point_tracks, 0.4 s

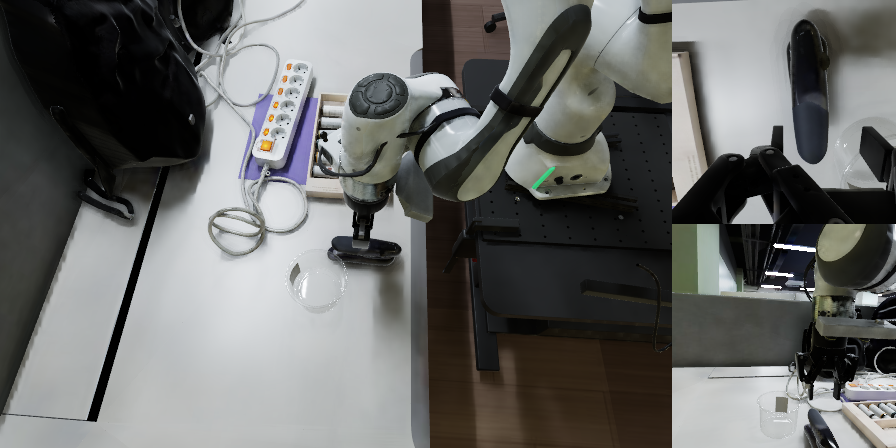R 49 7 838, -1 47 88, -12 88 -46, 59. Camera 875, -1 -45 -89
0: (366.1, 193.9, 0.732)
1: (363.9, 209.6, 0.856)
2: (359.9, 246.7, 0.820)

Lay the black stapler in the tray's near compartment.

0: (364.2, 196.8, 0.736)
1: (363.1, 210.9, 0.860)
2: (359.2, 248.0, 0.826)
